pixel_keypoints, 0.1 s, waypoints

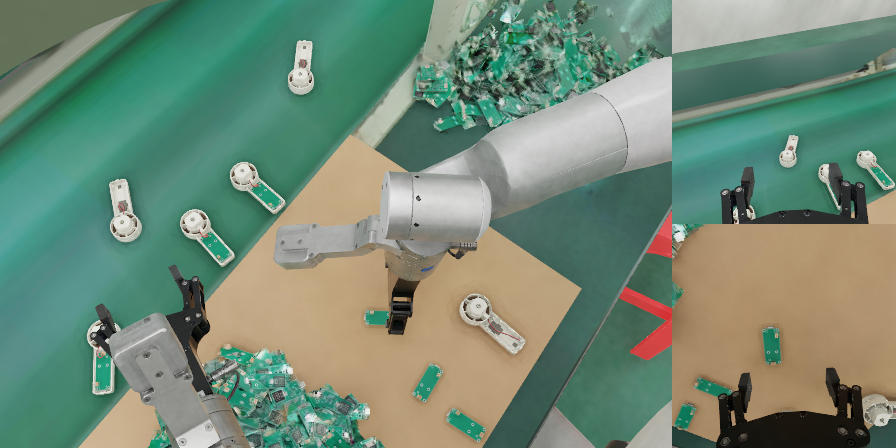R 72 84 760, -5 39 92, 3 -92 39, 71. L -191 75 607, -51 -67 54, 85 -48 22, 71. Camera 804, 0 -38 -92

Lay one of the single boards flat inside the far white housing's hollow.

R565565504555664505553559504
